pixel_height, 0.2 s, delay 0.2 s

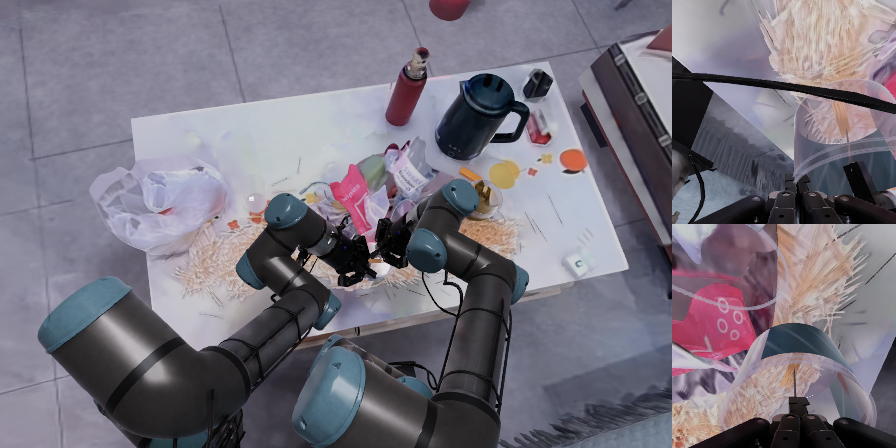R 192 1100 301, -40 91 -14, 35 0 -94, 1. L 174 1088 250, 67 71 -23, 34 -1 94, 4. Camera 1236, 8 94 32, 100 -9 0

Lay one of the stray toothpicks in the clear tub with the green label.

R375256129500500501499 L370274148500500500496
